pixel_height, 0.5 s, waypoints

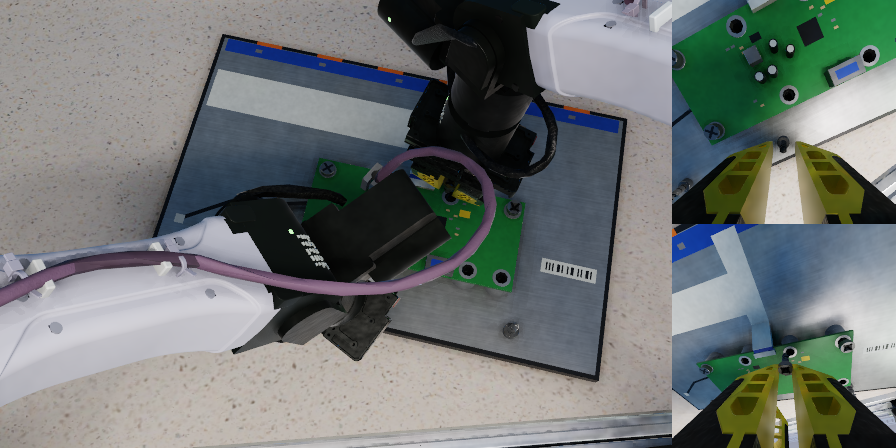R 116 646 301, -5 100 -1, 89 3 -46, 13. L 25 676 206, 20 94 27, 78 1 -62, 22. Camera 711, 2 93 37, 100 -2 0

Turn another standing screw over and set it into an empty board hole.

R453184065498500499487 L349293034499500501501
